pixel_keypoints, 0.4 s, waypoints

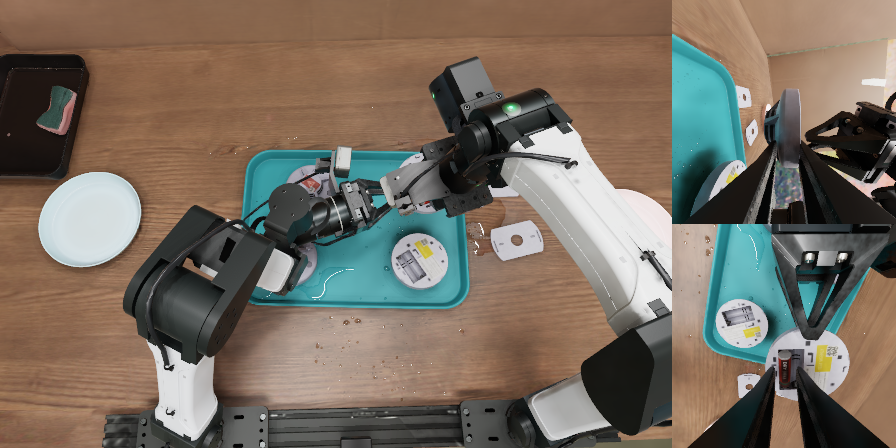R 147 -45 694, -13 22 97, -34 -93 17, 23. L 97 -48 729, 94 -32 11, 4 -22 -97, 22. Camera 809, -1 -33 -94

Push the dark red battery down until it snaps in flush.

R631413472601468479592433476 L490490500563452515560457485
